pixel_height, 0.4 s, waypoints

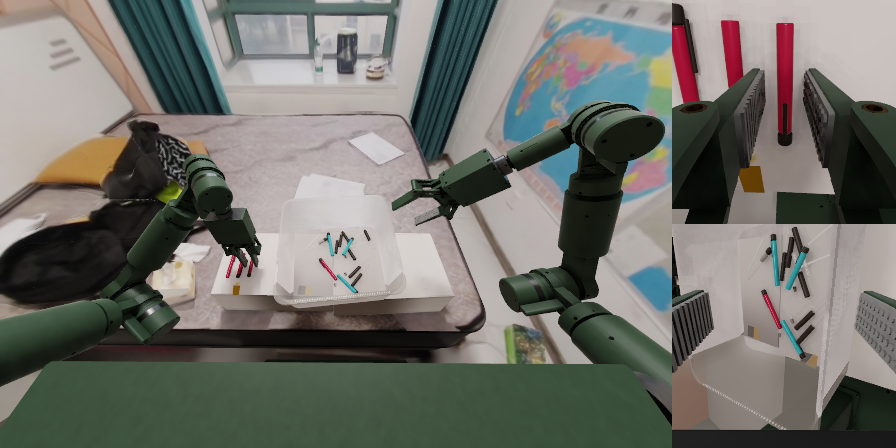R 173 422 391, -64 76 14, 77 64 4, 83. L -263 612 368, 0 100 0, 100 0 4, 25. Base. Head 0 50. Camera 756, 0 76 65, 100 0 0

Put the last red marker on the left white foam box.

R404215333500500500502 L260228276508471502501 B500500500 E500499
